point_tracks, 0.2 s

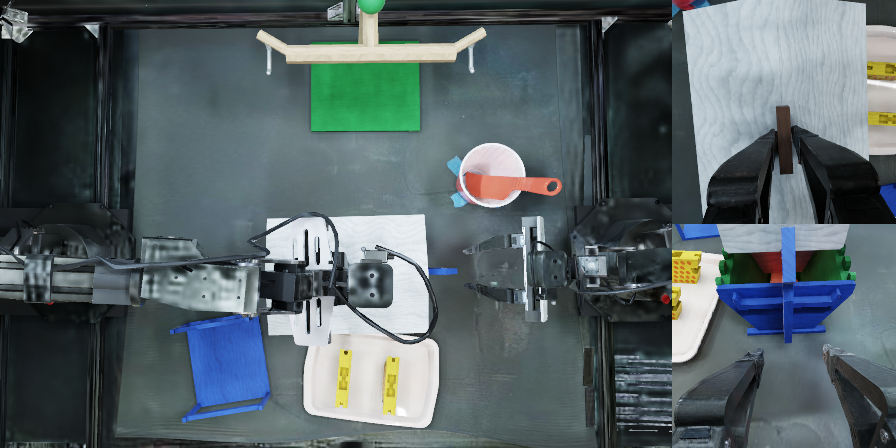R 209 69 797, -89 5 45, -2 -100 7, 44. L 12 71 704, 48 5 87, 2 100 -7, 10. Camera 900, -2 -7 -100
0: (555.8, 267.9, 0.743)
1: (472.2, 289.3, 0.795)
2: (470.8, 247.8, 0.800)
10: (296.6, 279.5, 0.599)
11: (345.4, 286.9, 0.703)
12: (345.0, 264.9, 0.705)

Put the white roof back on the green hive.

0: (555.9, 267.9, 0.743)
1: (472.3, 289.5, 0.795)
2: (470.9, 247.6, 0.800)
10: (298.0, 278.1, 0.616)
11: (343.4, 281.8, 0.721)
12: (343.2, 267.4, 0.723)
